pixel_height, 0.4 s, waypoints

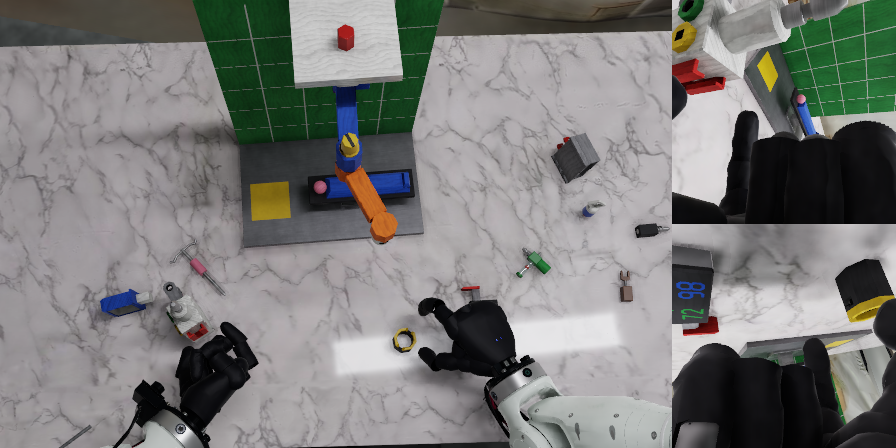R 141 1076 156, -77 64 2, -2 0 -100, 44, tips -25 -128 201, -12 -180 197, -30 -137 94, -13 -136 82, 2 -128 80. L -187 1020 140, -44 55 71, 83 -6 56, 44, tips -42 139 190, -30 185 186, -29 139 85, -18 136 76, 1 130 70. Camera 1124, 0 96 29, 100 0 0

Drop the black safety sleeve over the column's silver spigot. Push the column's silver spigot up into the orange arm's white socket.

R429332048500500500504t500500500i500500500 L201342097502500510504t500500500i500500500
